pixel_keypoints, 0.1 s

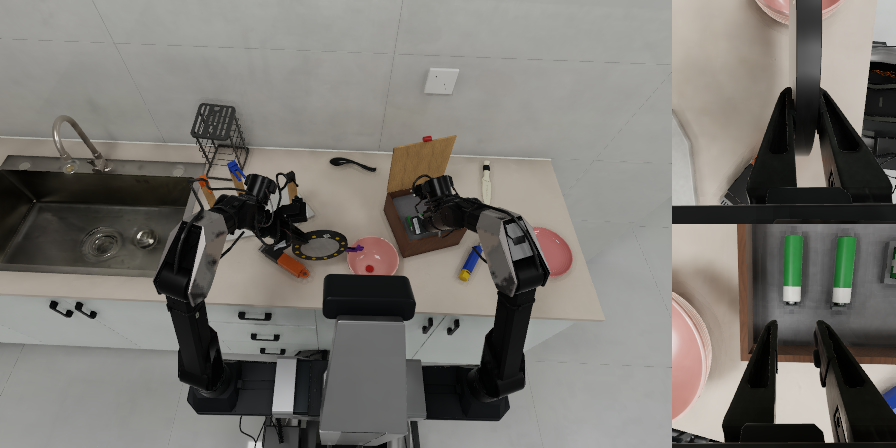R 242 5 1082, -15 11 98, 96 -23 17, 21. L -86 38 979, 68 32 65, 10 84 -52, 11. Camera 1051, 2 -53 -85

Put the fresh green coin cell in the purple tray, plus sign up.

R610487520584498518600492519 L429500500467527503466518497
